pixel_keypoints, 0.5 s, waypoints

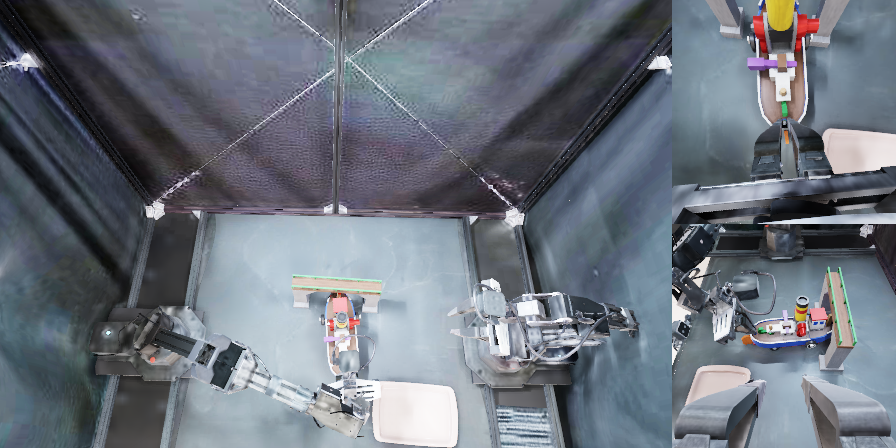R 259 216 931, -77 26 58, 3 -90 44, 28. L 24 396 1119, -6 -15 99, 100 -8 5, 7. Camera 1251, 1 -44 -90

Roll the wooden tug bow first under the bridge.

R672636500618666498616629502 L514757504513718503506720503
